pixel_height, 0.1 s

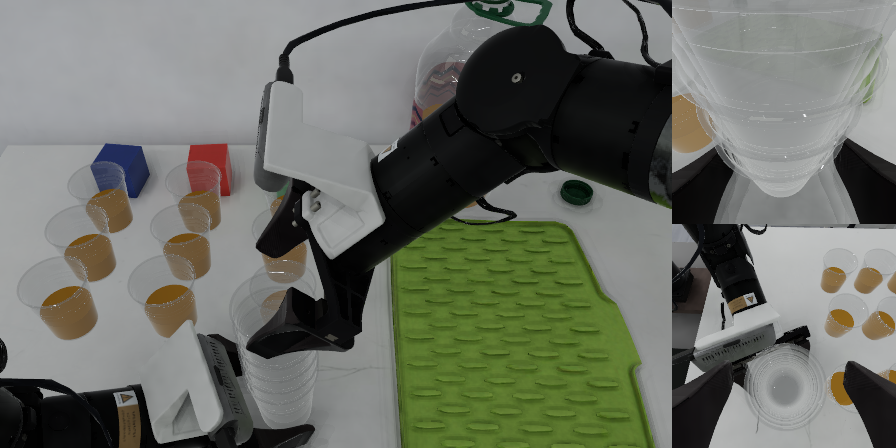R -45 330 258, -69 72 -2, -3 0 100, 86. L -52 481 250, 81 44 39, 44 -1 -90, 75. Camera 511, 0 71 70, 100 0 0

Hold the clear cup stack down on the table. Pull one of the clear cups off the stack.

R276300172500499499500 L280395030502500500499
